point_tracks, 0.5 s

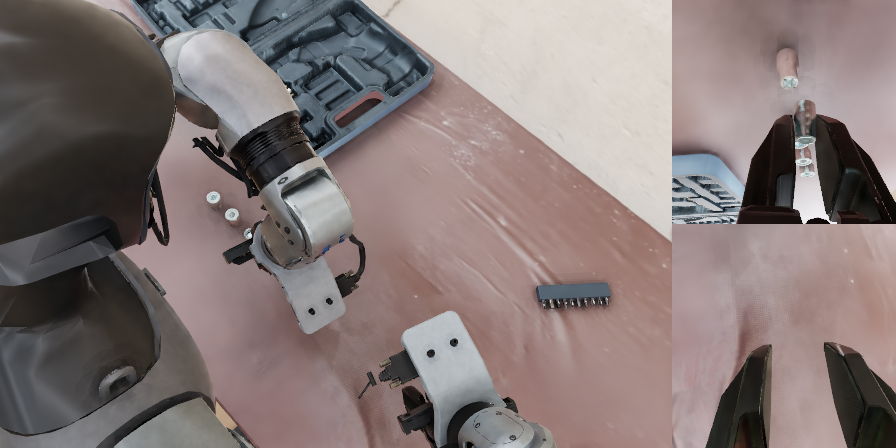R 83 150 606, -24 -9 97, 92 -36 19, 28. L -74 37 734, -25 19 95, -83 46 -31, 11. Camera 710, 0 -45 -89
0: (485.4, 440.5, 0.490)
1: (403.2, 397.1, 0.601)
2: (448.9, 376.4, 0.610)
10: (289.0, 238.4, 0.620)
11: (257.6, 263.4, 0.729)
12: (282.0, 250.2, 0.738)

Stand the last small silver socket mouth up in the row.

0: (485.3, 440.6, 0.490)
1: (402.8, 397.3, 0.601)
2: (449.4, 376.2, 0.610)
10: (289.9, 247.4, 0.621)
11: (262.5, 255.4, 0.734)
12: (277.8, 246.6, 0.739)
